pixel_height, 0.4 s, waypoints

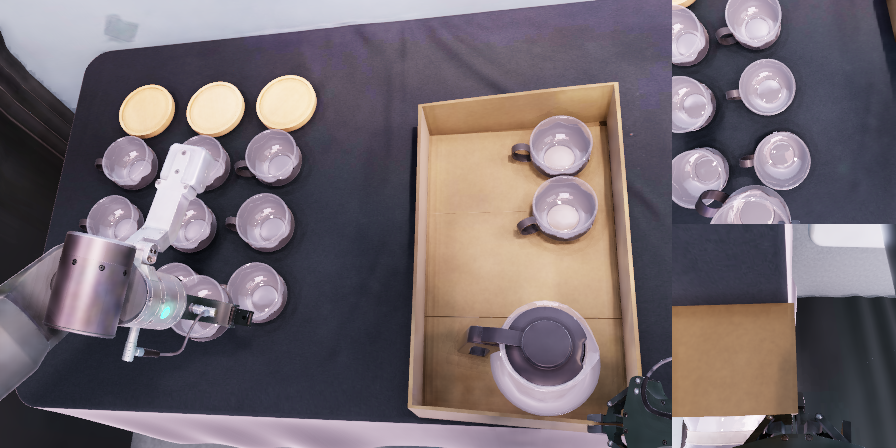R 83 792 77, -70 71 8, -12 0 -99, 3. L -330 750 212, 5 98 17, 97 0 -26, 5. Camera 875, -23 90 37, 97 25 0

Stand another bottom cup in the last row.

R601425083500500500497 L135329103500445501495
